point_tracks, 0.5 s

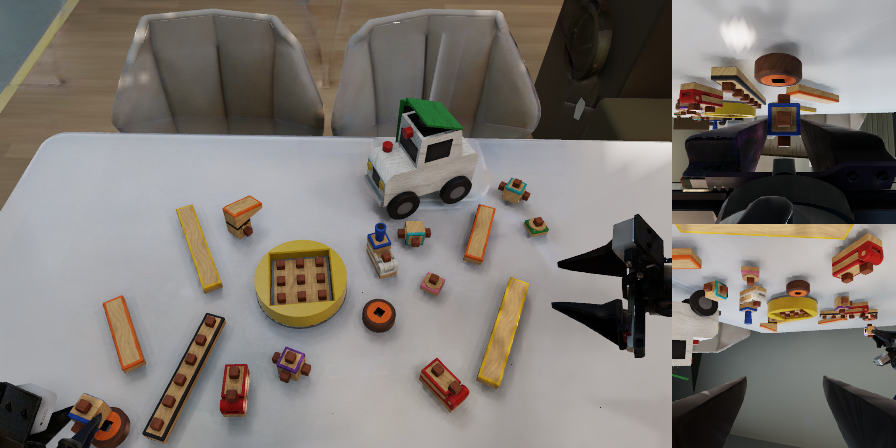R 285 77 621, -84 2 54, -38 70 -60, 61. L -315 242 624, 30 -30 91, -94 -26 22, 31. Camera 702, 0 -64 -76
0: (683.0, 291.5, 0.556)
1: (568.6, 261.4, 0.646)
2: (562.0, 312.6, 0.597)
10: (-4.5, 494.2, 0.515)
11: (66.7, 411.0, 0.630)
12: (100.6, 425.2, 0.618)

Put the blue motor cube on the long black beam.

0: (683.0, 291.5, 0.556)
1: (568.6, 261.0, 0.646)
2: (561.9, 313.1, 0.596)
10: (7.1, 500.4, 0.520)
11: (84.4, 421.2, 0.631)
12: (98.2, 426.7, 0.627)
